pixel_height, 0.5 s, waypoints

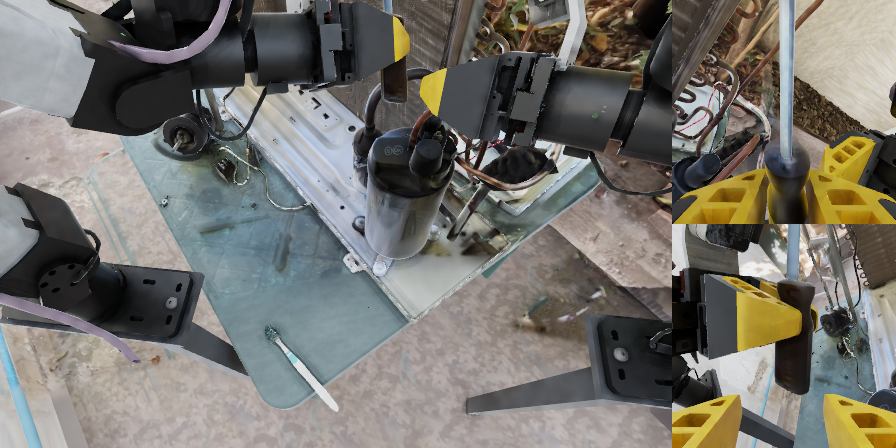R 78 267 267, -83 23 50, 53 58 62, 42. L 35 266 319, 92 26 29, 38 -69 -61, 18. Camera 722, -6 89 45, 100 7 0

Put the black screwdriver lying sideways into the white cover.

R446076464503503503501 L398027480501498493482
